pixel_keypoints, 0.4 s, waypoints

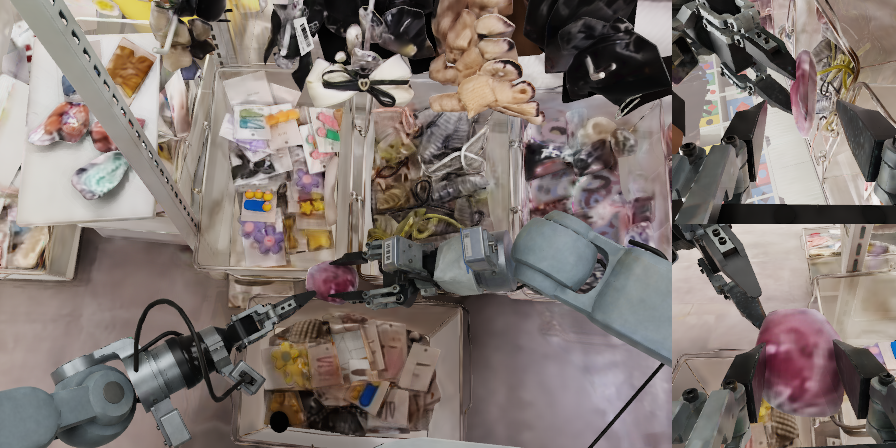R -3 78 861, -89 14 43, 2 -94 34, 43. L -42 103 846, 84 -40 36, -25 30 92, 45. Camera 1082, 0 -34 -94

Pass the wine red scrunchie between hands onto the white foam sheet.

R579570500497594509498573492 L410662514485601487488597535
